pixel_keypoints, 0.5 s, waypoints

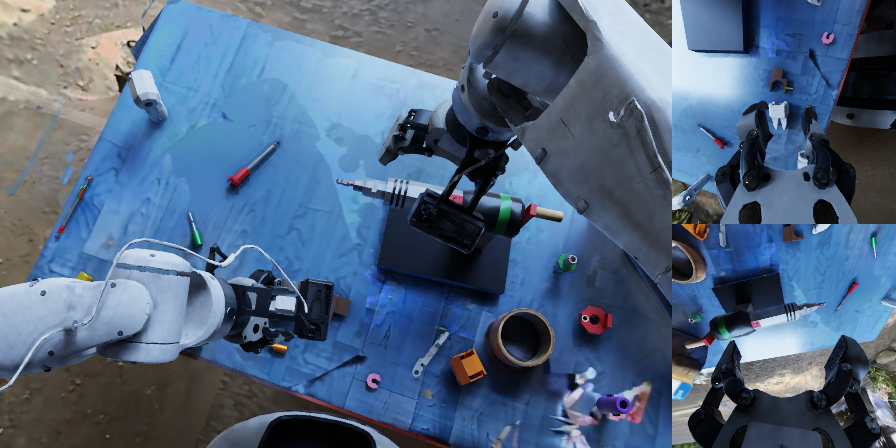R 113 -62 645, -21 34 91, -90 -42 -5, 119. L -67 123 734, 49 17 85, -11 98 -13, 43. Camera 857, 0 -31 -95

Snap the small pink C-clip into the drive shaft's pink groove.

R642330486648448490542367489 L501682548513736542530680550
